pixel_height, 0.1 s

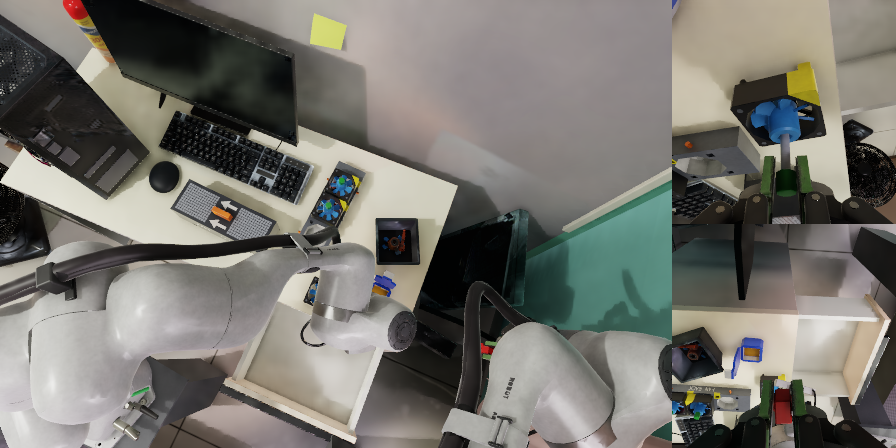R 289 821 4, -24 97 8, -31 0 -95, 12. L -23 1056 140, -41 86 30, -61 -2 -79, 14. Camera 1147, 1 96 29, 100 -1 0

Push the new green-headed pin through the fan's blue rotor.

R493352326500500500488 L326295067500500499486
